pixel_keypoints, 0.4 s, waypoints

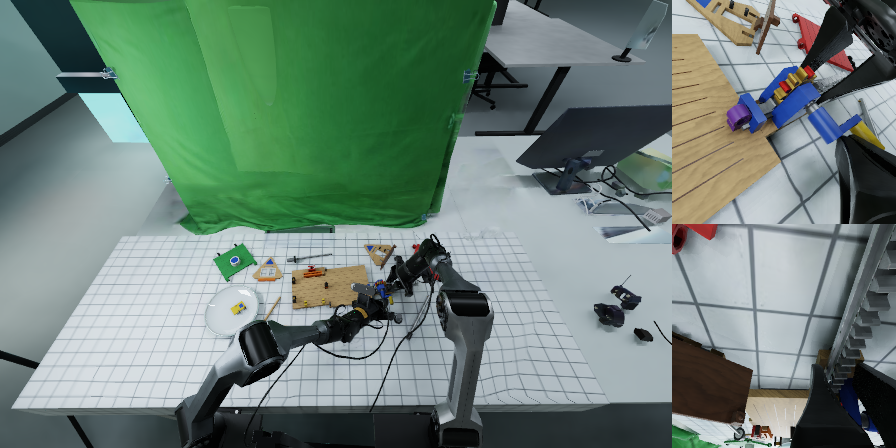R 196 213 959, -41 61 68, 11 77 -62, 28. L 159 256 898, 66 -11 74, 75 8 -66, 0. Camera 899, -1 -65 -76

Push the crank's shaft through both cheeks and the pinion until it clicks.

R575567505554586499557601505 L527634509550616509545613509
